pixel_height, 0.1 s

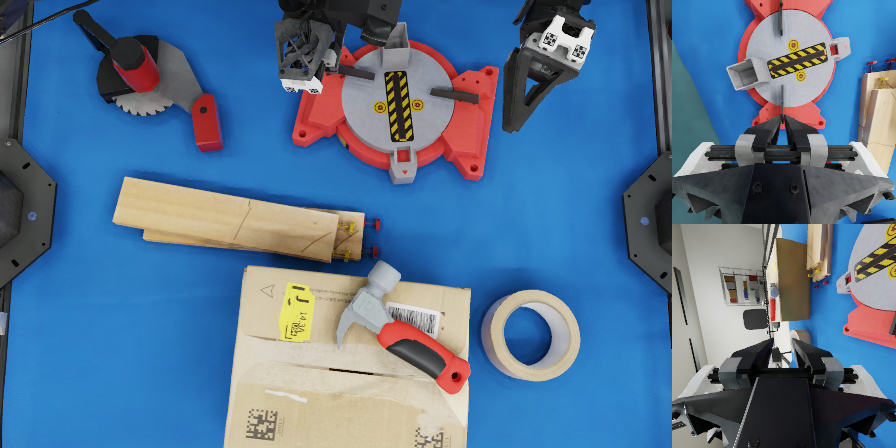R 202 608 260, -38 34 -86, 9 94 33, 30. L 0 709 378, 30 95 -6, -21 0 -98, 3. Camera 784, 1 97 23, 100 -1 0

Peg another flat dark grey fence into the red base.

R518118176500500500501 L330064076500499499497
